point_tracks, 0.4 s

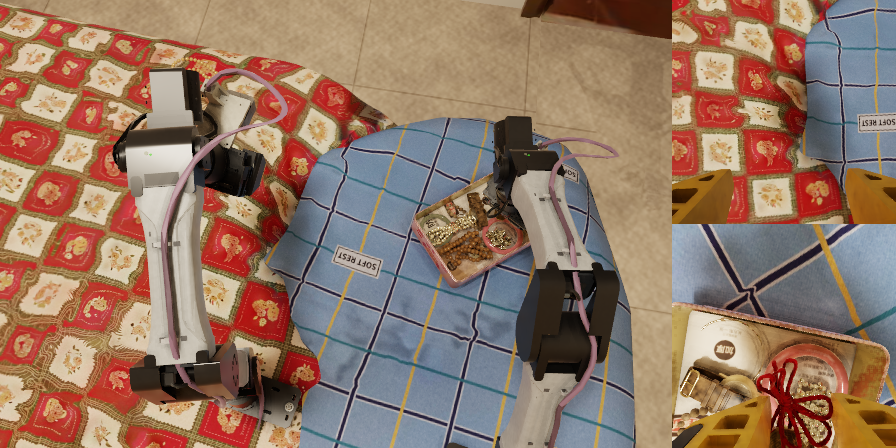R 326 -28 1070, 28 21 94, 70 63 -35, 31. L -153 -88 848, 17 -7 98, 94 31 -14, 58. Camera 1070, 0 -39 -92
0: (513.9, 191.6, 0.958)
1: (502.6, 200.0, 1.079)
2: (525.0, 217.2, 1.061)
10: (197.4, 160.6, 0.730)
11: (255.4, 171.5, 0.843)
12: (206.3, 155.6, 0.854)

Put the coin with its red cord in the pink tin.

0: (510.2, 191.3, 0.971)
1: (500.8, 200.2, 1.091)
2: (521.3, 216.3, 1.074)
10: (197.6, 160.5, 0.731)
11: (255.3, 171.3, 0.843)
12: (206.5, 155.5, 0.854)
